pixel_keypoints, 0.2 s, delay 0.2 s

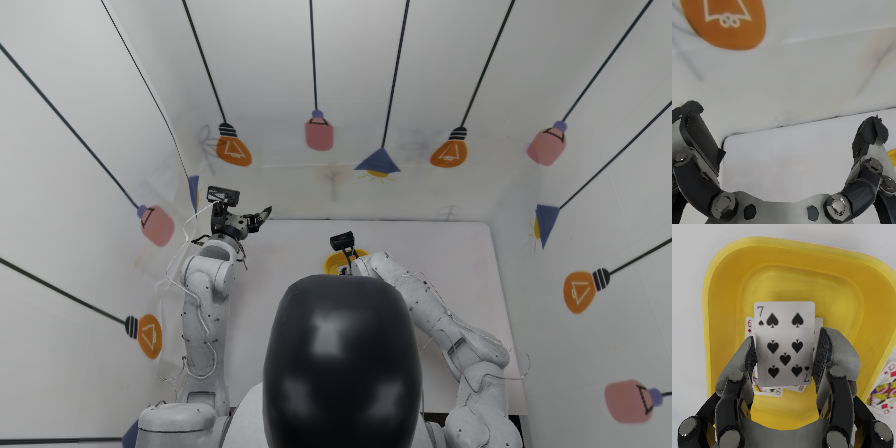R 42 156 1238, -23 16 96, 92 -29 27, 54. L -236 -55 1040, 18 -69 70, 98 18 -8, 120. Camera 1228, 1 -47 -88

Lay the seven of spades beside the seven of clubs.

R526565476504572479523563478
